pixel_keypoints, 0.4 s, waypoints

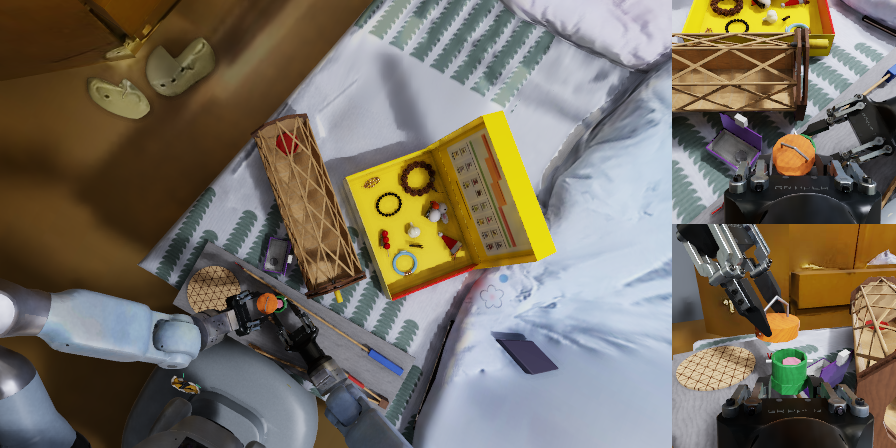R -141 205 1352, -56 -74 38, 80 -59 3, 41. L -169 192 1288, 48 -12 87, 32 95 -5, 48. Camera 1460, 0 -5 -100

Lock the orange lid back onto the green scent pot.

R470679500442625500448617499 L407642506440629506436614505
